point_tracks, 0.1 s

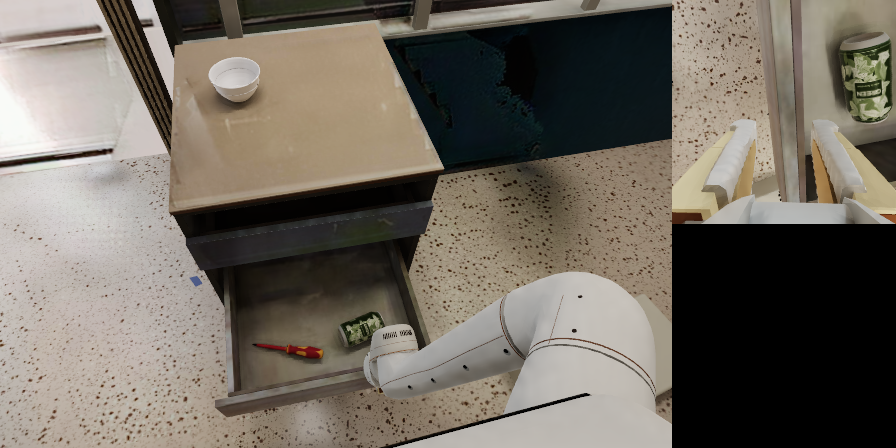R 99 348 957, -6 39 92, -12 -92 38, 49. Camera 669, 0 -57 -82
0: (386.8, 369.0, 0.847)
1: (380.4, 388.0, 0.944)
2: (375.8, 357.0, 0.970)

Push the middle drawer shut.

0: (398.1, 378.2, 0.841)
1: (390.8, 396.5, 0.938)
2: (385.6, 364.5, 0.965)
